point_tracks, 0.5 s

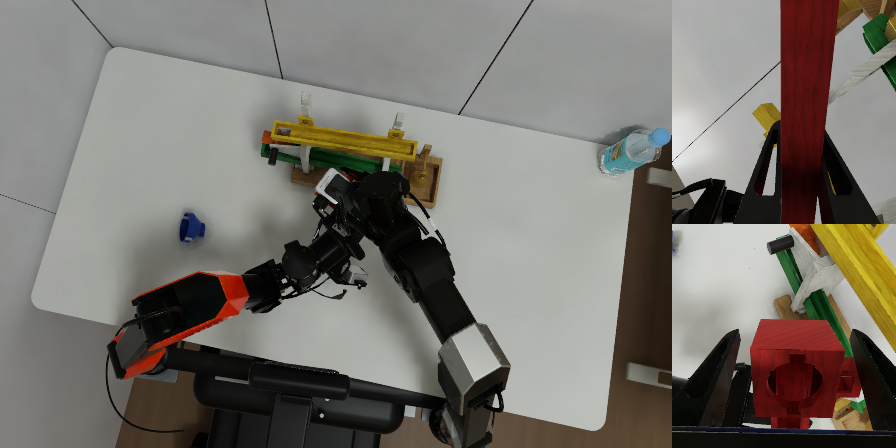R -6 -57 853, -56 -44 70, 62 -79 0, 71. L 61 -19 921, 76 -63 17, -47 -36 80, 19. Camera 1047, 1 -18 -98
0: (376.2, 221.5, 0.770)
1: (316.4, 211.8, 0.853)
2: (349.2, 169.8, 0.853)
10: (319.1, 255.3, 0.901)
11: (363.5, 210.4, 0.937)
12: (374.6, 217.6, 0.906)

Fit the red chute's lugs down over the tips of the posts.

0: (390.8, 231.7, 0.746)
1: (327.9, 221.3, 0.830)
2: (362.0, 177.6, 0.830)
10: (318.6, 255.6, 0.902)
11: (365.6, 212.2, 0.930)
12: (371.2, 215.9, 0.913)
